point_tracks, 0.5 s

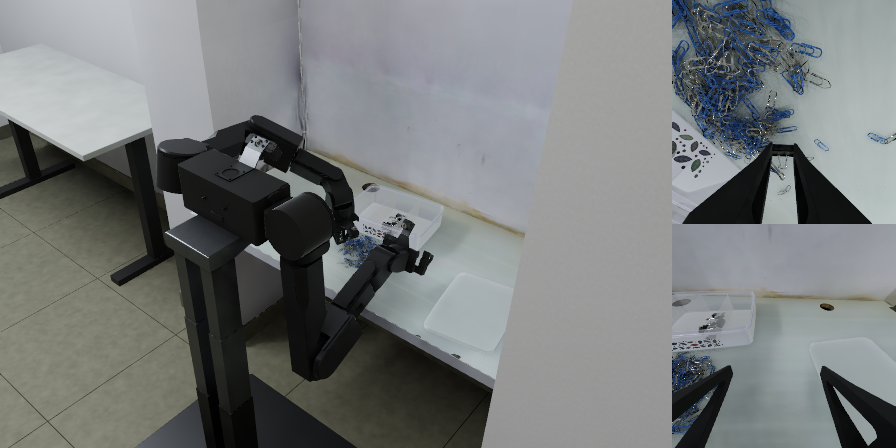R 228 78 1823, 61 -10 79, 76 36 -54, 99. L 15 50 2017, 2 80 60, -90 28 -34, 24. Camera 1214, 0 -83 -56
0: (393.3, 257.4, 1.729)
1: (398.7, 243.4, 1.856)
2: (433.3, 259.4, 1.791)
10: (339.9, 209.0, 1.946)
11: (334.5, 241.9, 2.010)
12: (346.9, 238.0, 2.025)

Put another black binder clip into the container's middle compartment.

10: (353.3, 181.5, 1.913)
11: (358.3, 211.8, 1.992)
12: (363.0, 208.3, 1.998)
